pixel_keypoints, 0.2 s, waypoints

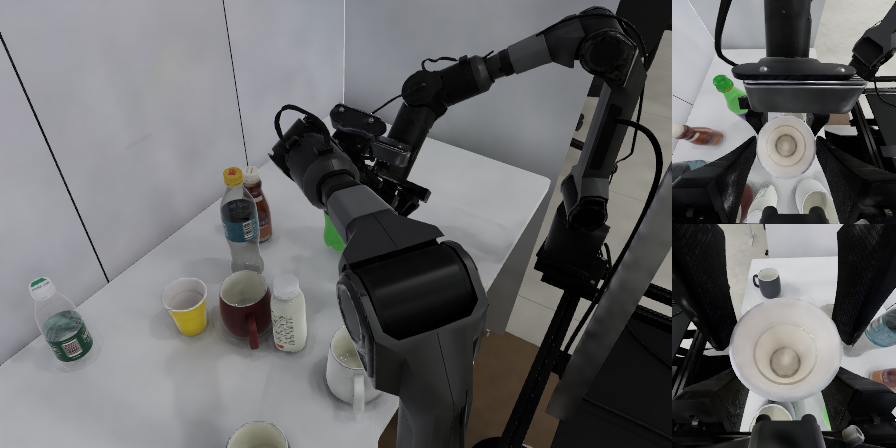R 50 -6 841, -42 91 0, -82 -38 43, 68. L 41 -43 791, 36 18 92, 83 38 -40, 73. Camera 754, 0 -74 -67

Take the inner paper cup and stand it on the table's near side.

R563390499555508501510479498 L499424500554473501503441499
